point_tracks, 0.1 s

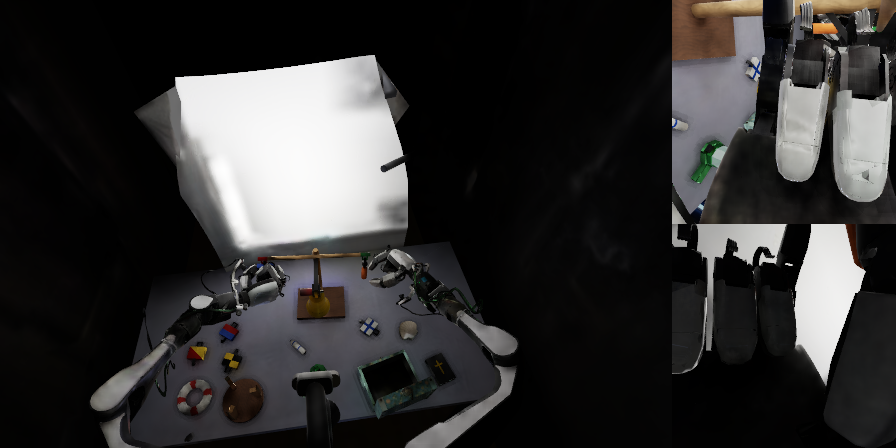R 121 166 1168, -100 7 5, 2 74 -67, 37, tips 43 98 67, 46 36 74, 27 72 3, 40 72 -13, 54 69 -27. L -219 141 1117, -1 -32 95, 100 -4 -1, 53, tips 29 -101 69, 26 -23 72, 28 -67 7, 43 -64 -4, 59 -60 -15. Camera 1175, -3 -65 -76
0: (409.6, 272.3, 1.163)
1: (372.1, 267.4, 1.188)
2: (373.6, 282.0, 1.149)
3: (0.043, 0.098, 0.067)
4: (0.046, 0.036, 0.074)
5: (0.027, 0.072, 0.003)
6: (0.040, 0.072, -0.013)
7: (0.054, 0.069, -0.027)
10: (258.7, 287.8, 1.003)
11: (277.9, 268.5, 1.117)
12: (254.7, 269.5, 1.117)
13: (0.029, -0.101, 0.069)
14: (0.026, -0.023, 0.072)
15: (0.028, -0.067, 0.007)
16: (0.043, -0.064, -0.004)
17: (0.059, -0.060, -0.015)

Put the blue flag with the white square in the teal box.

0: (409.5, 272.4, 1.163)
1: (371.9, 266.7, 1.190)
2: (373.6, 282.9, 1.147)
3: (0.043, 0.098, 0.066)
4: (0.046, 0.036, 0.073)
10: (257.6, 289.8, 0.997)
11: (274.2, 270.1, 1.110)
12: (257.0, 270.8, 1.111)
13: (0.029, -0.102, 0.069)
